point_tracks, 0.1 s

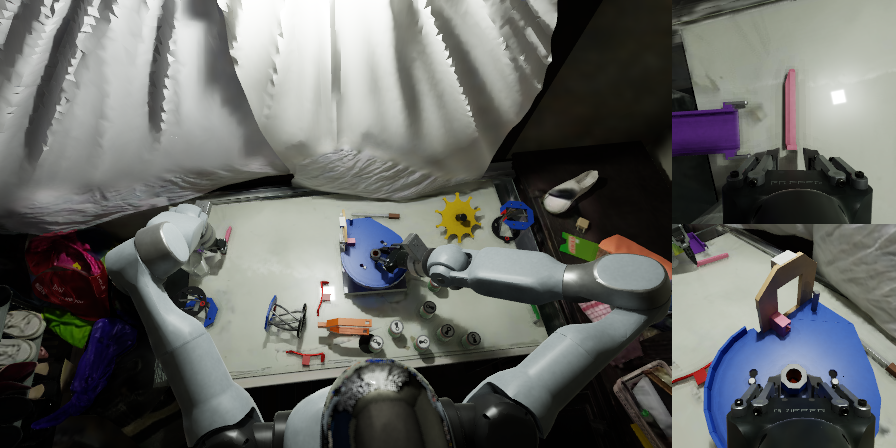R 118 91 1194, -50 -4 87, 65 -68 34, 30. L -380 92 1312, 2 32 95, 99 11 -6, 29. Camera 1230, 0 -46 -89
0: (400.8, 258.8, 1.090)
1: (370.2, 260.2, 1.185)
2: (380.4, 248.4, 1.203)
10: (209.2, 241.7, 1.198)
11: (228.1, 252.7, 1.310)
12: (213.8, 251.0, 1.313)

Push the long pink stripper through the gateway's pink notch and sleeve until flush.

0: (400.8, 258.8, 1.090)
1: (373.3, 256.6, 1.191)
2: (377.3, 251.9, 1.197)
10: (209.7, 242.2, 1.204)
11: (228.4, 252.7, 1.317)
12: (214.3, 251.0, 1.319)
